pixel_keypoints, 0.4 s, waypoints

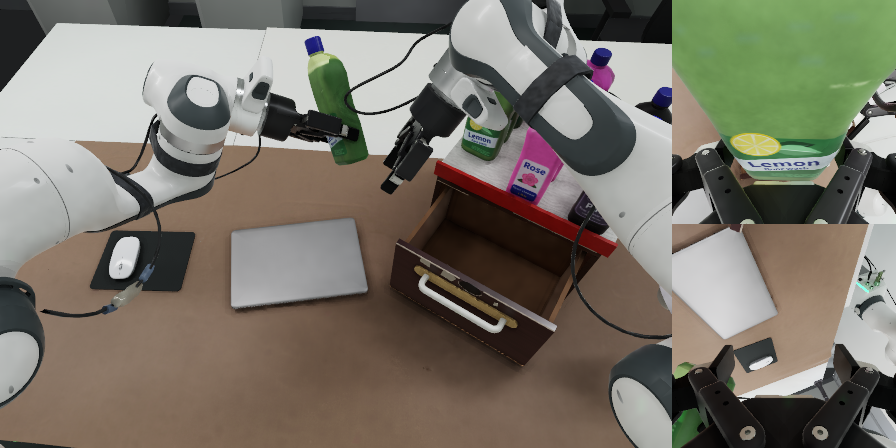R 83 -75 766, -51 69 52, -14 53 -84, 88. L 22 -158 852, 91 19 38, 37 7 -93, 81. Camera 924, -1 -60 -80

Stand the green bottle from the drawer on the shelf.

R608405470572459488578523503 L475332510540357550516358518
